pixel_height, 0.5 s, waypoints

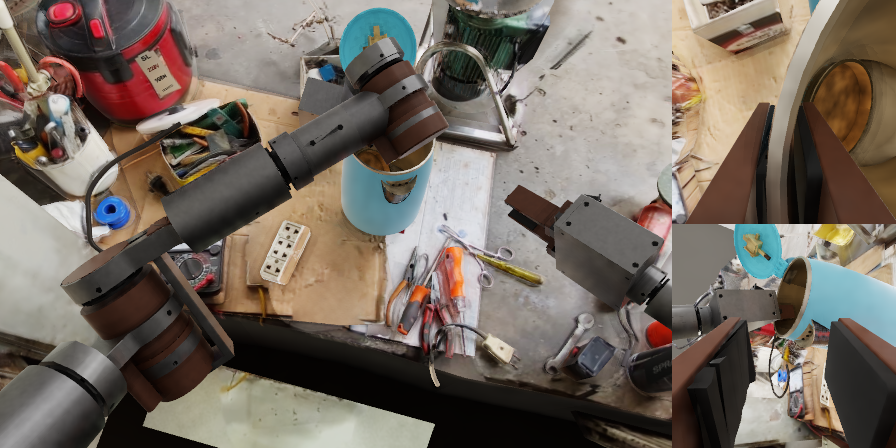R 225 497 258, -61 28 74, 41 91 -1, 30. L 19 591 426, -6 93 37, 96 16 -24, 7. Camera 790, 0 90 43, 100 0 0

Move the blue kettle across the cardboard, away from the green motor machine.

R520208294500500500501 L350142183500500500493
